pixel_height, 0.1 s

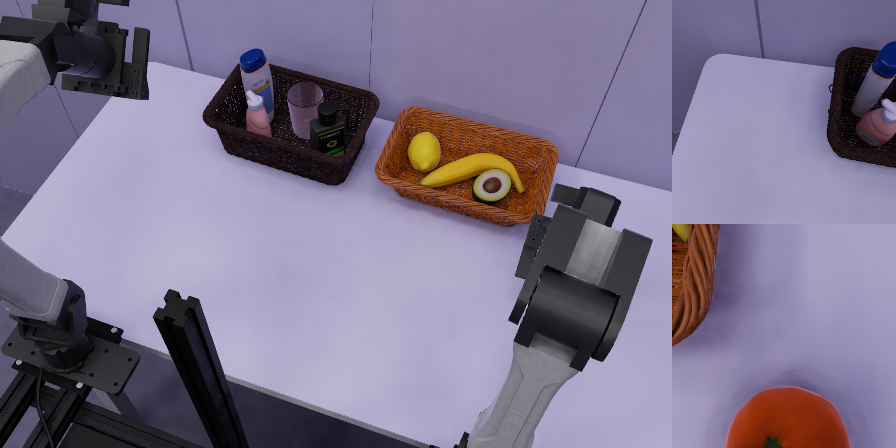R 342 949 571, 19 82 54, 94 0 -34, 71. L -332 727 777, 13 71 69, 98 0 -19, 72. Camera 982, 0 81 59, 100 1 0

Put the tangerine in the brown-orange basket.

R552280032499500500501 L122093255500500500502
